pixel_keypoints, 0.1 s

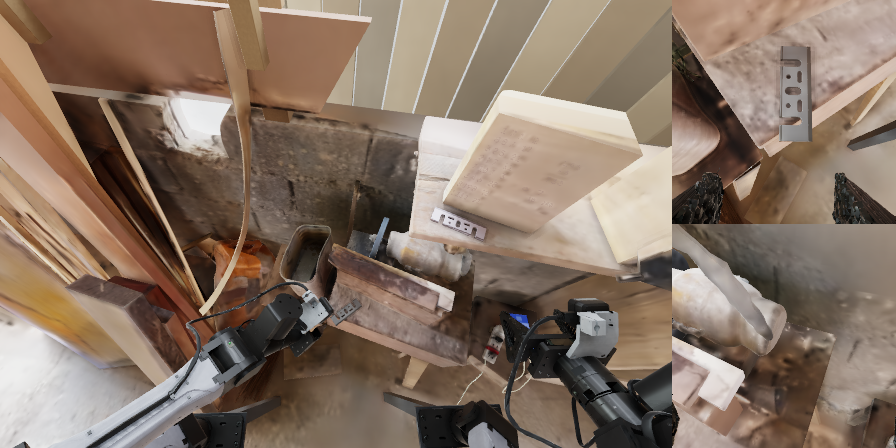R 345 165 465, -2 -45 90, 100 -2 1, 94. L -48 232 646, 53 6 85, 58 70 -41, 50. Camera 785, 1 -50 -87

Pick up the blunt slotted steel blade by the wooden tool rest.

L451662514494655509480622504
